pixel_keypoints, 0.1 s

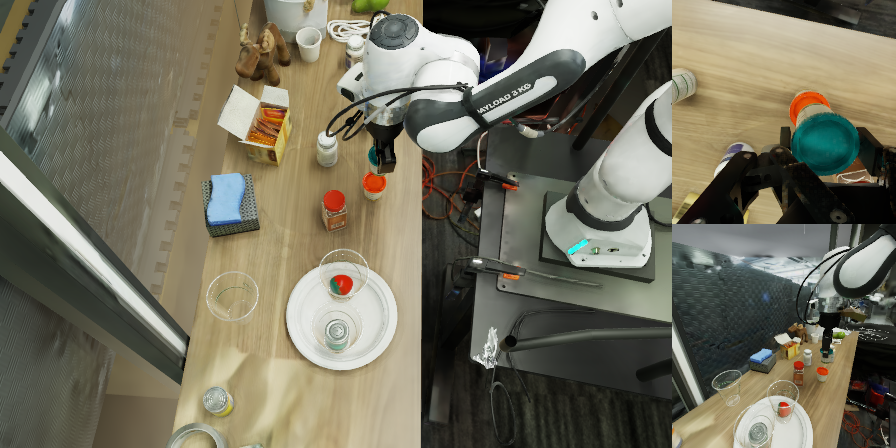R 88 -133 1122, 2 42 91, 11 90 -42, 52. Camera 1105, 0 -43 -90

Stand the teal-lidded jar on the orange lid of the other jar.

R545348498539388492543415502
